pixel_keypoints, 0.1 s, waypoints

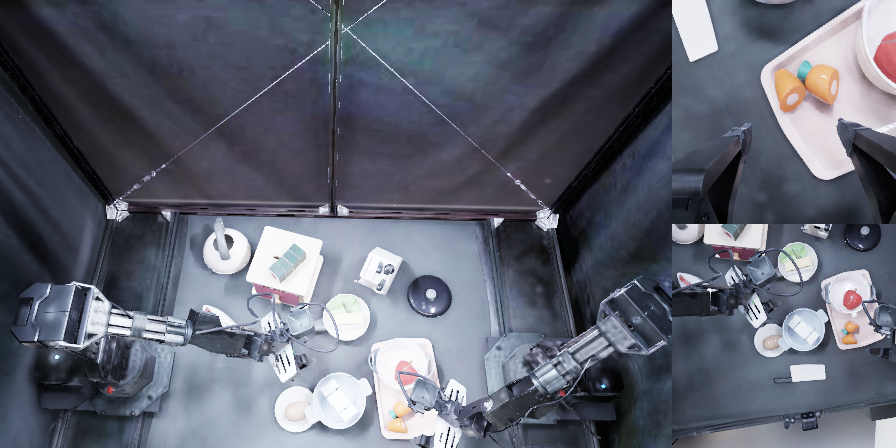R 179 428 1090, -51 37 78, 38 -72 59, 67. L -62 282 1136, 62 25 74, -37 -74 56, 46. Camera 1242, 2 -45 -89

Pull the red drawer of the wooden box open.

L429655504449640514466666525
